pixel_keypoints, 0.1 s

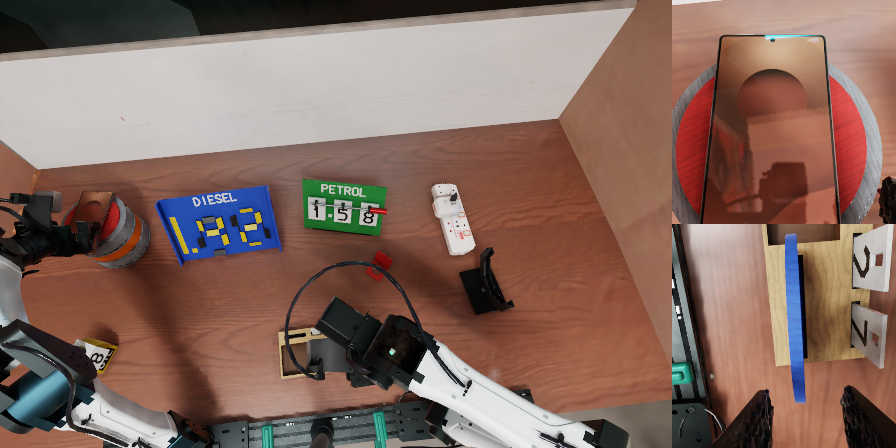R 36 247 679, -17 38 91, -13 -93 36, 34. L -581 7 796, 4 -32 95, 100 2 -3, 95. Camera 878, -2 -45 -89

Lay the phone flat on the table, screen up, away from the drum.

R535689500521714502517674499 L203530523273501520221500520
